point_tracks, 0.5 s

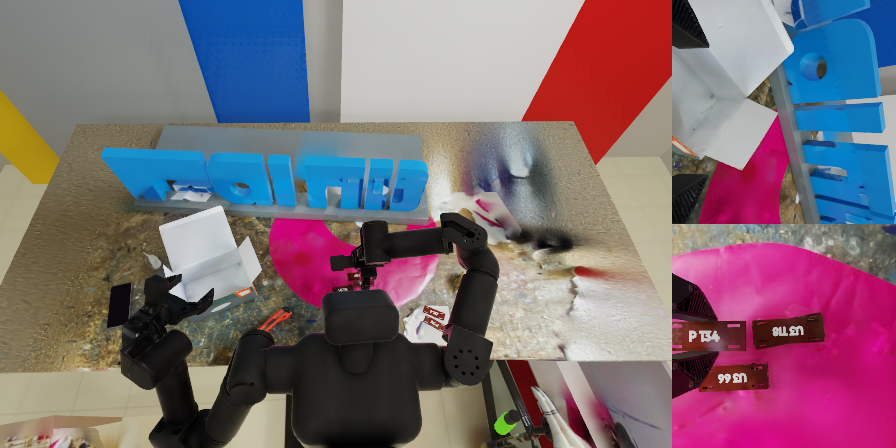R 103 217 1344, -1 51 86, -7 -86 51, 27. L -405 172 1078, 29 -37 88, 92 35 -15, 103. Camera 1326, 1 -51 -86
0: (366.6, 269.3, 1.241)
1: (364.5, 288.3, 1.332)
2: (363.2, 276.3, 1.356)
10: (172.7, 304.8, 0.972)
11: (218.2, 289.6, 1.069)
12: (182.5, 274.2, 1.087)

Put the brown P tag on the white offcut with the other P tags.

0: (382.0, 272.3, 1.242)
1: (379.9, 289.5, 1.337)
2: (379.1, 279.0, 1.357)
